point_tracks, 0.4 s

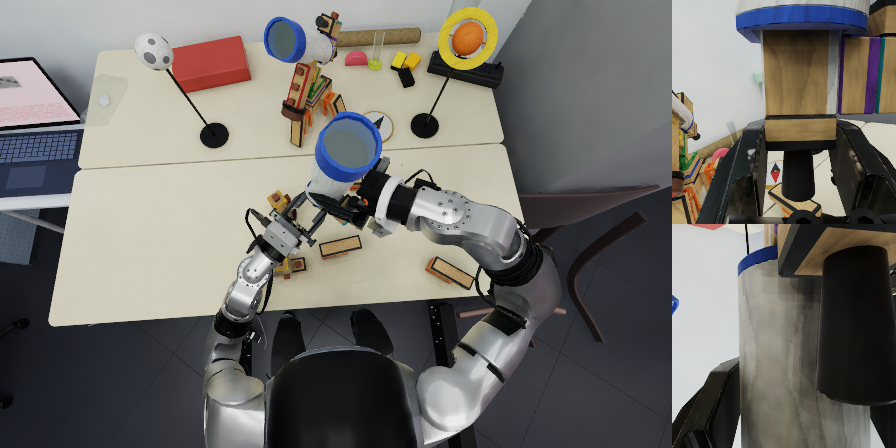R -13 -66 414, -85 -36 39, -47 84 -26, 60. L -28 -47 508, 65 -76 -2, 76 65 4, 31. Camera 703, 0 -27 -96
0: (406.7, 205.8, 0.367)
1: (340.0, 155.7, 0.424)
2: (313.0, 201.0, 0.404)
10: (275.7, 249.3, 0.511)
11: (331.3, 206.5, 0.509)
12: (308.9, 187.4, 0.507)

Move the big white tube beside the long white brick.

0: (406.8, 205.9, 0.368)
1: (338.0, 159.4, 0.423)
2: (315.5, 197.5, 0.406)
10: (275.7, 249.4, 0.510)
11: (335.0, 209.6, 0.509)
12: (305.4, 184.4, 0.506)
